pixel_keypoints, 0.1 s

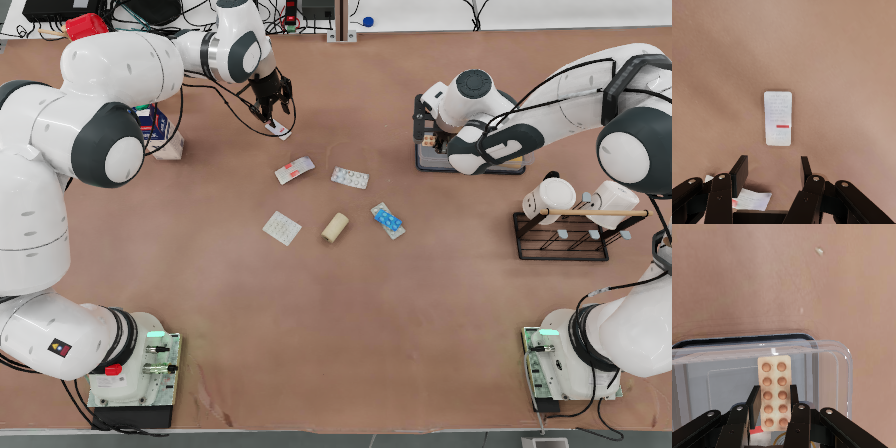R 295 -246 1172, 3 11 99, 5 -99 11, 32. L -162 -303 1141, 15 46 88, 65 -72 26, 55. Camera 1038, -2 -36 -93

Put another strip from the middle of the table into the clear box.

R610353500600380501600370499 L430293501450329499435352501
